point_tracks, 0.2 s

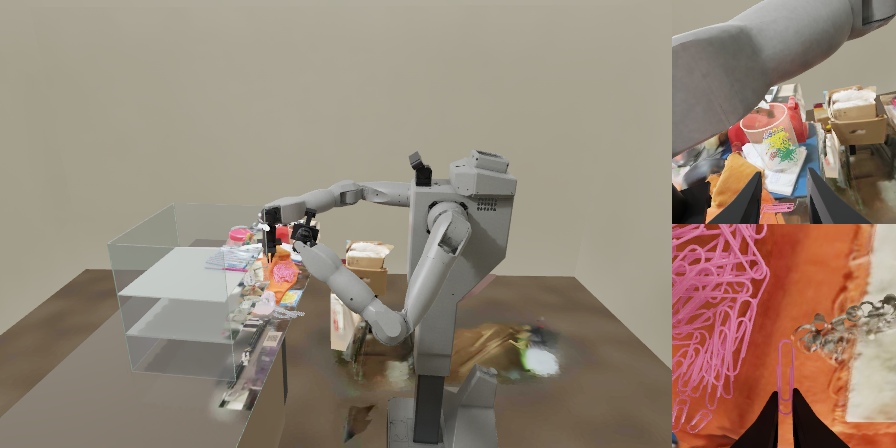R -289 159 1918, -3 93 35, -98 4 -21, 9. L -122 18 1804, 0 -25 97, 97 25 6, 28. Base. Head 0 34. Camera 851, 0 -94 -34
0: (269.2, 234.9, 1.876)
1: (273.1, 260.2, 1.921)
2: (266.5, 260.6, 1.915)
10: (304.2, 236.5, 1.687)
11: (312.0, 229.9, 1.805)
12: (300.7, 227.0, 1.802)
base: (0.000, 0.000, 0.000)
head: (0.000, 0.589)

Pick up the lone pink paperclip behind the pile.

0: (269.4, 234.7, 1.881)
1: (273.3, 259.8, 1.927)
2: (267.5, 260.3, 1.922)
10: (304.2, 236.6, 1.687)
11: (311.9, 229.9, 1.805)
12: (300.7, 227.1, 1.802)
base: (0.000, 0.000, -0.001)
head: (0.000, 0.587)
